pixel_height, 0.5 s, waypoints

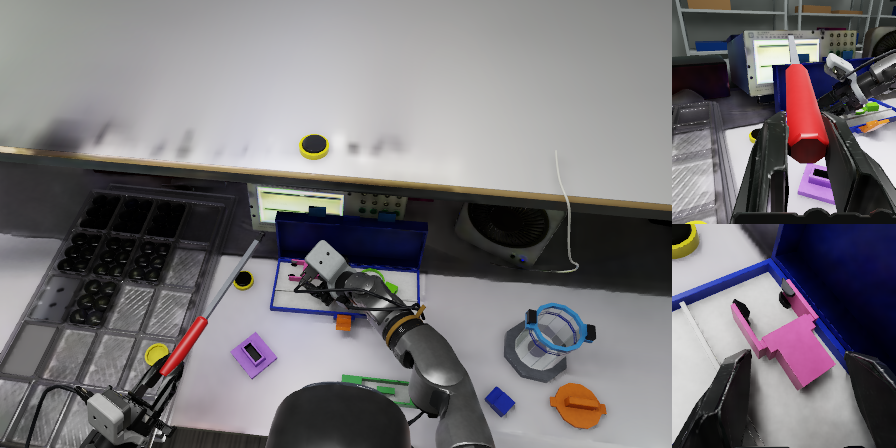R -32 800 446, -56 61 55, 63 -12 77, 53. L -228 669 223, 48 -10 87, 87 -2 -48, 18. Camera 820, 1 82 58, 100 -1 0

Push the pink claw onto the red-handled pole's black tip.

R312281020499499501479 L172365151500500500482
